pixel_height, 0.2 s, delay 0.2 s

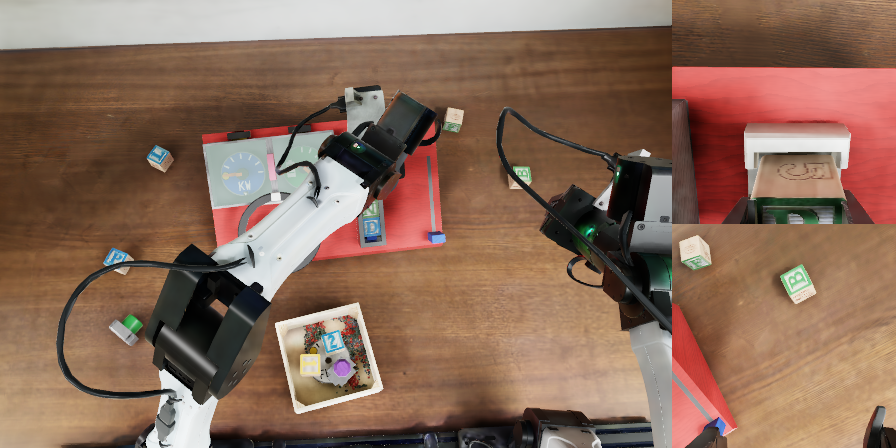R 310 664 268, 5 80 60, 88 25 -40, 50. L 49 762 412, -5 80 60, 99 -5 14, 29. Camera 895, 1 93 36, 100 -1 0

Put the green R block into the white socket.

R571214230500500500499 L363151128500500501471
